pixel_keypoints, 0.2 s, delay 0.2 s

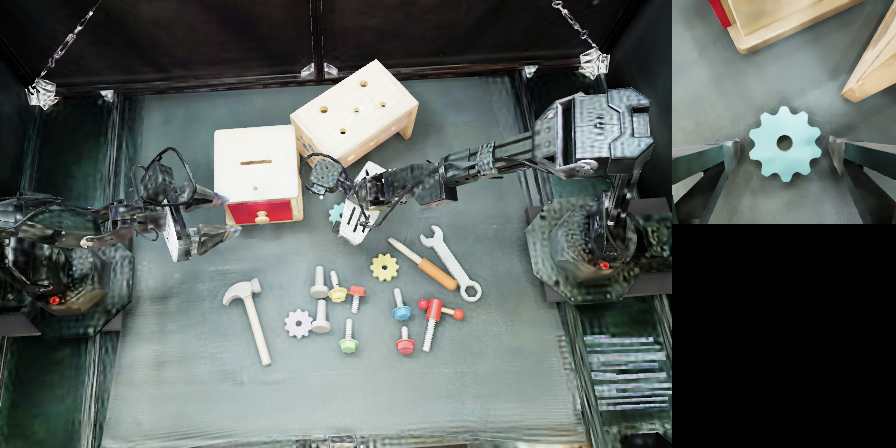R 16 -16 1100, -39 19 90, 37 -87 34, 64. L -181 -15 955, 90 -12 43, -38 -72 58, 64. Camera 1029, 0 -37 -93

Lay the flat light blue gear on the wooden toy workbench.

R535467500503504505513471495 L321500500
